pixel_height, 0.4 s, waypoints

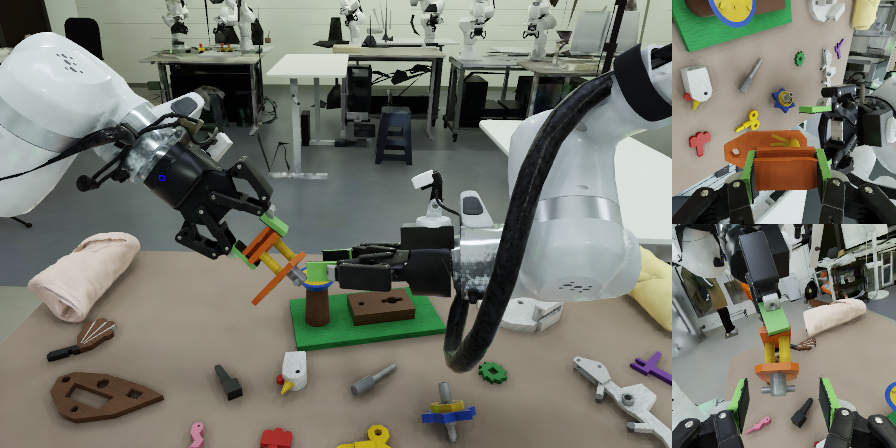R -18 314 508, -97 12 22, 25 29 93, 67. L -89 297 527, 75 66 -9, 66 -75 4, 53. Camera 541, 0 45 89, 100 0 0

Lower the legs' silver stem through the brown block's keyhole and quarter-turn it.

R402246235459517480504 L302235237529524512460
